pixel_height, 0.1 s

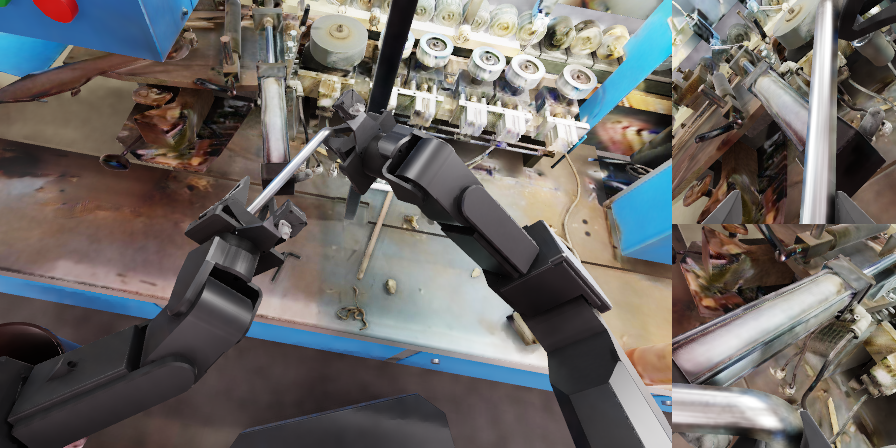R 33 426 355, -64 45 62, 57 -26 78, 15. L -66 414 244, 14 25 96, 71 65 -27, 41. Camera 766, 8 89 44, 100 -9 0

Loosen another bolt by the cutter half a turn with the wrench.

R331138340500500500485 L261200343504501504501
